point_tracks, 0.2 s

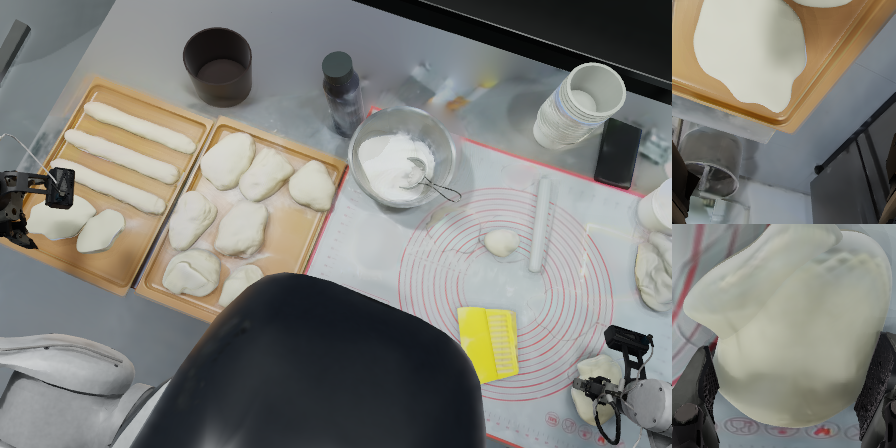R 522 331 961, 2 18 98, 96 28 -7, 84. L -573 -17 915, 0 24 97, 10 97 -24, 112. Camera 1024, 0 -24 -97
0: (632.4, 400.8, 0.843)
1: (571.5, 381.9, 0.965)
2: (623.3, 397.8, 0.958)
10: (-9.0, 196.4, 0.799)
11: (33.0, 249.1, 0.899)
12: (36.6, 182.4, 0.931)

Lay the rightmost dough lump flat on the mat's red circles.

0: (633.1, 400.8, 0.842)
1: (574.1, 382.5, 0.963)
2: (621.6, 397.1, 0.956)
10: (-8.6, 196.4, 0.798)
11: (33.6, 249.3, 0.899)
12: (37.1, 182.3, 0.931)
